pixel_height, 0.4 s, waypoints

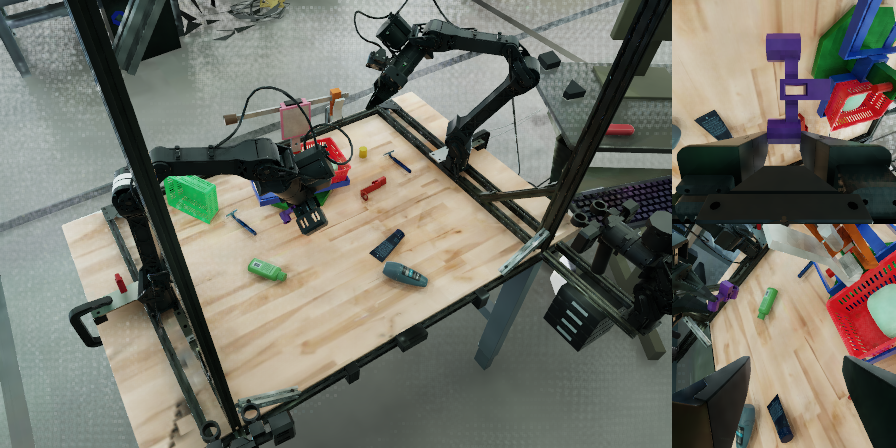R 91 765 1105, -63 54 -56, -9 67 74, 52. L -67 830 826, 25 82 52, -44 -38 81, 26. Camera 1036, 0 74 67, 100 0 0

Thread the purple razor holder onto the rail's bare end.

R372105281479505497505 L318183235517514494474
